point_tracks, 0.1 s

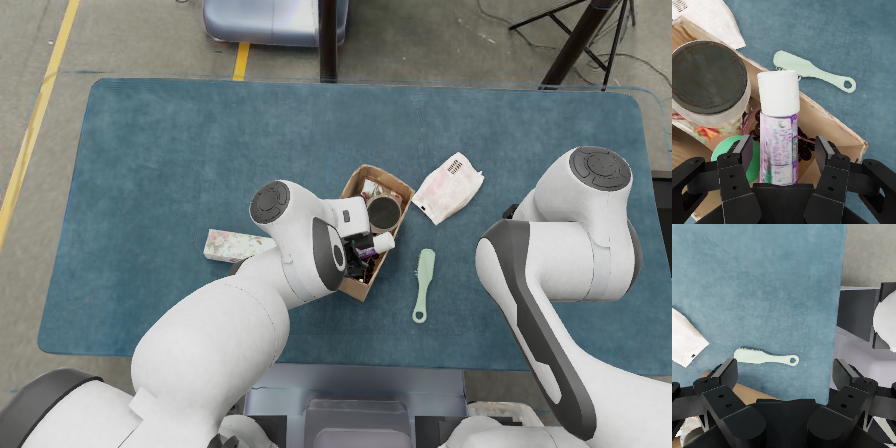R 295 68 890, -2 41 91, -1 91 -41, 85. L 44 51 1024, 43 25 87, 15 93 -34, 56. Camera 1139, 1 -34 -94
0: (533.0, 236.8, 0.781)
1: (503.4, 235.3, 0.912)
2: (511.3, 293.0, 0.869)
10: (332.1, 235.5, 0.920)
11: (361.6, 267.9, 1.011)
12: (355.2, 231.8, 1.037)

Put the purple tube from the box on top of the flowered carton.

10: (336.4, 233.7, 0.929)
11: (363.0, 256.4, 1.027)
12: (360.0, 239.5, 1.040)
